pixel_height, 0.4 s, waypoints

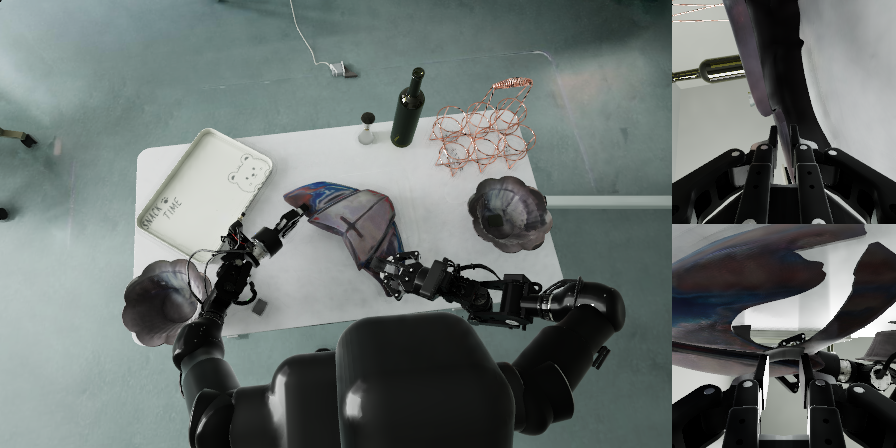R 105 1079 236, -79 43 42, -47 1 -88, 26. L -103 1091 396, 66 19 73, -23 97 -5, 14. Camera 1166, -1 95 31, 100 1 0

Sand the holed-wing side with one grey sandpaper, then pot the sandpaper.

R386259084494511504474 L304213066498501503486
